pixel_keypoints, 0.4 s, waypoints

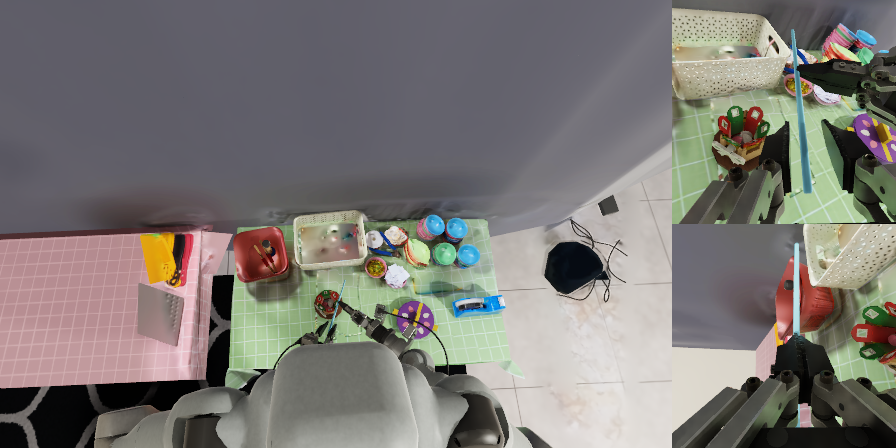R 15 250 1276, -73 -47 49, 35 36 87, 3. L -15 313 1253, 45 -51 73, 89 17 -43, 24. Camera 1486, -1 -36 -93

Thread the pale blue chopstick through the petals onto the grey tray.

R534652500504617503506619497 L478688507499647511494644503
